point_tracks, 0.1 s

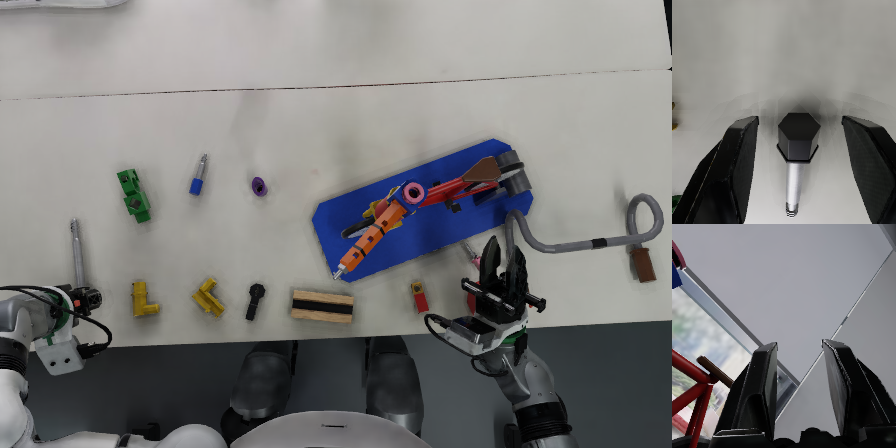R 198 30 662, -14 -82 -56, 63 36 -69, 23. L -382 115 842, -3 -1 100, -98 21 -3, 44. Camera 862, -1 -15 -99
0: (501.8, 323.2, 0.729)
1: (488.8, 242.6, 0.677)
2: (519.7, 256.9, 0.647)
10: (40.9, 314.4, 0.722)
11: (59.4, 305.5, 0.841)
12: (101.9, 296.5, 0.843)

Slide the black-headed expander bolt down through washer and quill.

0: (501.7, 323.1, 0.729)
1: (488.6, 242.5, 0.677)
2: (519.9, 257.0, 0.647)
10: (42.4, 313.2, 0.726)
11: (60.7, 304.2, 0.845)
12: (103.0, 295.1, 0.846)
